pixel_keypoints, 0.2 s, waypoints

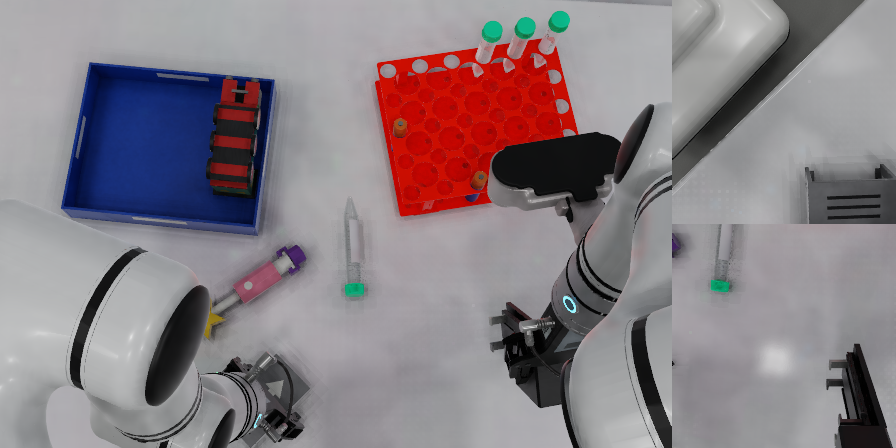R 181 125 752, -3 48 88, 98 -16 12, 31. L -71 181 894, 12 15 98, -70 -69 19, 63. Camera 932, 0 -27 -96

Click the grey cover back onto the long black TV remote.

R743632500694715502716709497 L406770502419737497446781506
